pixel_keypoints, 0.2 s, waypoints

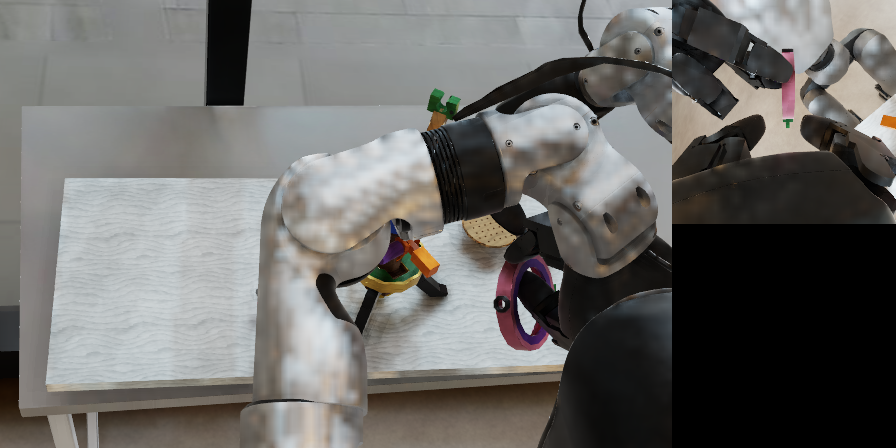R 164 2 696, 1 100 -5, -77 4 64, 31, tips -21 79 124, -19 117 116, -53 60 56. L 144 31 667, -37 -22 90, 33 88 35, 10, tips 1 74 125, 0 90 128, 42 40 58. Camera 780, 14 -61 -78

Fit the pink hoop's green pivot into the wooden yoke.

R694284502723503502671507498i500500500m500500500 L793633500690577498683543503i500500500
